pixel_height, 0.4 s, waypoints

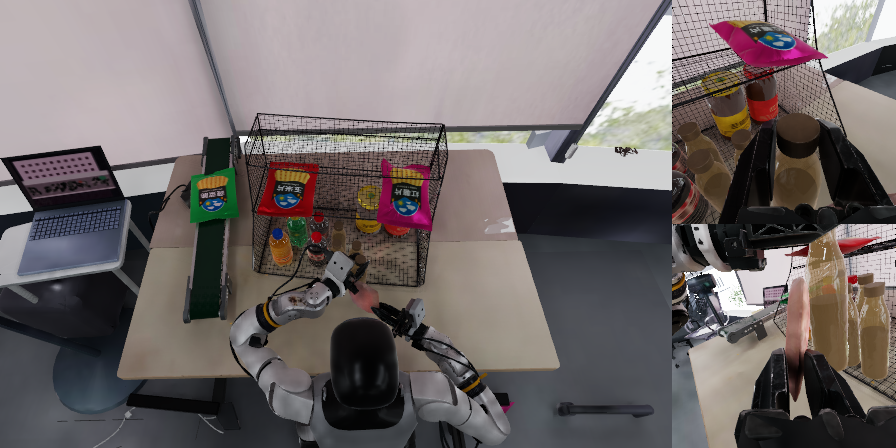R 89 954 383, -84 0 55, 53 27 81, 10. L 52 877 474, 66 18 73, 74 1 -67, 27. Camera 1129, -1 83 55, 100 1 0

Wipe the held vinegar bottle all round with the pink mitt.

R367300181494506503490 L362257251499490499473
